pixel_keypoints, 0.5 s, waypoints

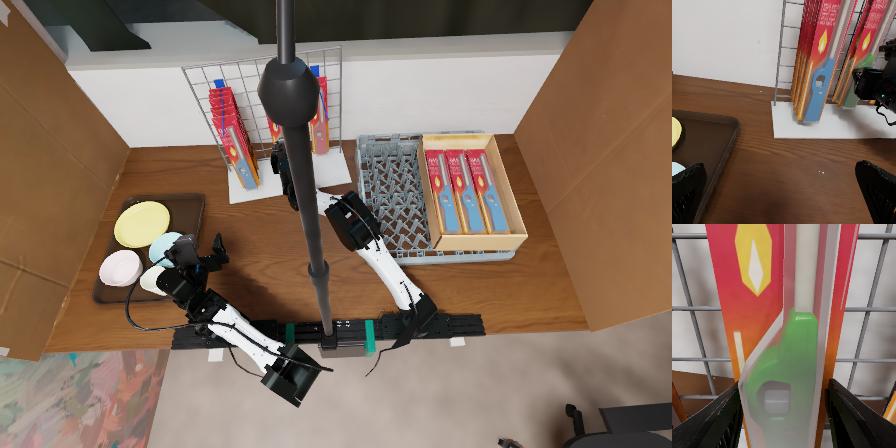R -180 -268 1097, -22 -85 48, 98 -20 9, 49. L -365 43 872, -10 -79 60, 99 -16 -6, 91. Camera 976, -1 -49 -87

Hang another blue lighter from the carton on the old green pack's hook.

R453425495436387495459382496 L361581500388518500349528500
